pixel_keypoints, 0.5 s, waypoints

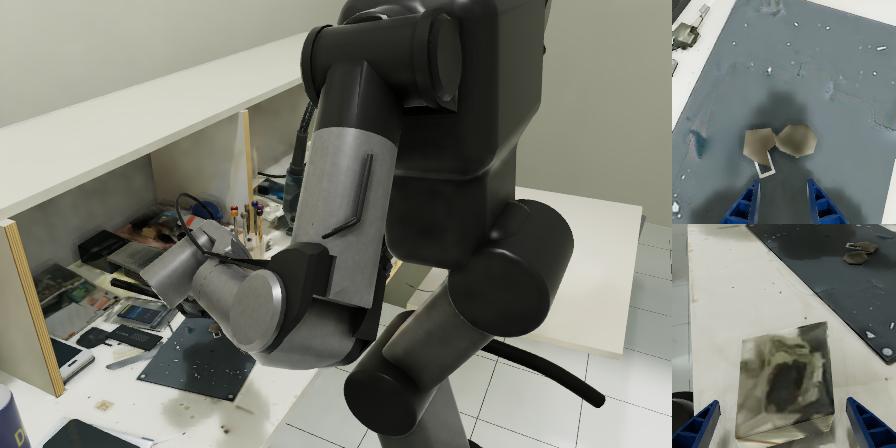R 10 136 1156, -61 71 -35, -74 -34 58, 73. L -208 166 1012, -6 39 92, 100 -4 8, 26. Camera 702, 2 -88 -48

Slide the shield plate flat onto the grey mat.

R541524499526601497491573501 L385613511407641509377644507
